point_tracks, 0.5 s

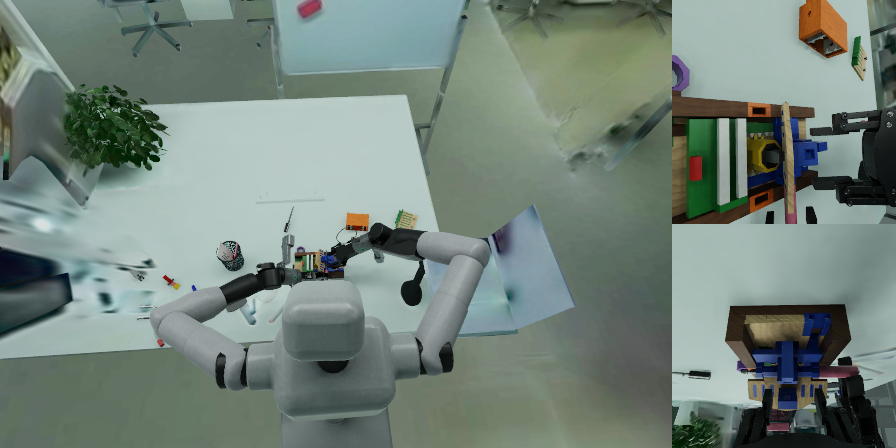R -20 134 1399, -71 38 60, 1 85 -53, 41. L -42 205 1391, 68 15 71, 71 -37 -60, 33. Camera 1345, 0 -52 -86
0: (354.2, 248.8, 1.327)
1: (330.7, 252.3, 1.415)
2: (330.7, 266.9, 1.382)
10: (300.7, 277.0, 1.305)
11: (329.7, 276.6, 1.375)
12: (320.1, 280.6, 1.406)

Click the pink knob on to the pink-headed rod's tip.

0: (363.3, 245.5, 1.308)
1: (339.0, 249.6, 1.395)
2: (339.0, 263.2, 1.365)
10: (294.1, 275.8, 1.275)
11: (324.5, 275.0, 1.343)
12: (314.6, 278.6, 1.377)
